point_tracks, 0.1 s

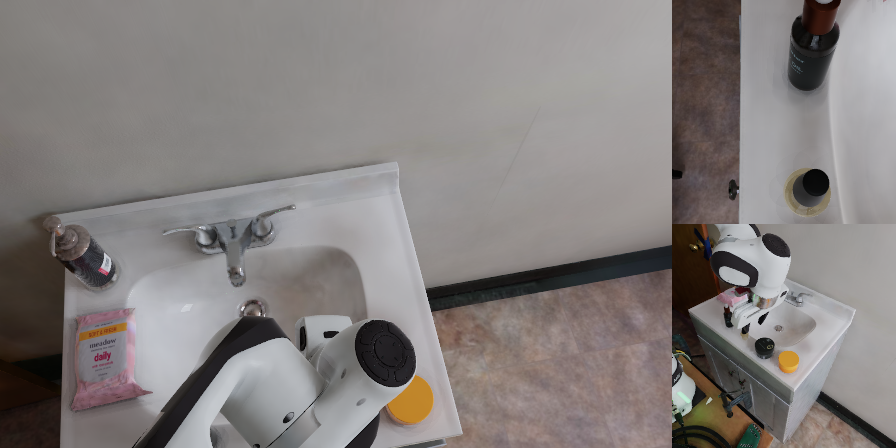R -60 272 829, -33 44 83, -12 -90 43, 57. Camera 949, 0 -45 -89
0: (320.1, 395.4, 0.729)
1: (297.1, 439.3, 0.812)
2: (292.4, 384.3, 0.845)

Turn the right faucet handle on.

0: (322.3, 345.1, 0.727)
1: (295.5, 389.4, 0.814)
2: (305.2, 336.6, 0.849)
